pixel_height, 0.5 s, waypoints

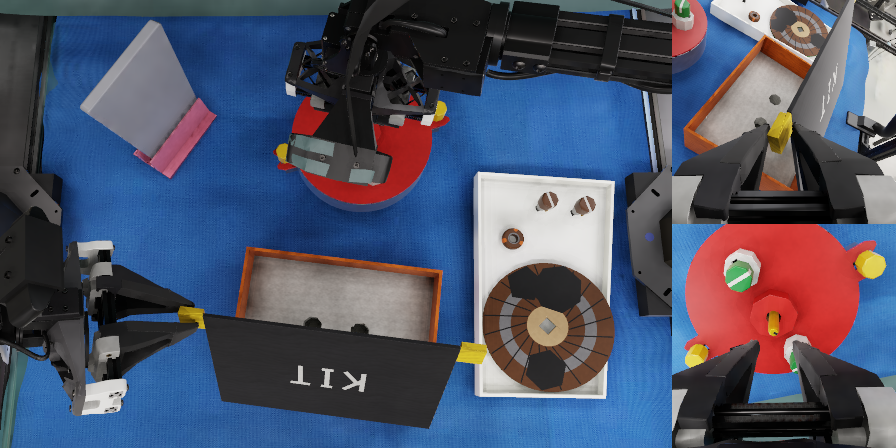R 16 631 265, -2 100 1, -97 -2 23, 25. L -154 565 35, 88 47 10, 29 -35 -89, 17. Camera 792, -2 98 21, 100 2 0

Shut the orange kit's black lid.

R363115150499500497499 L202273180462479497499
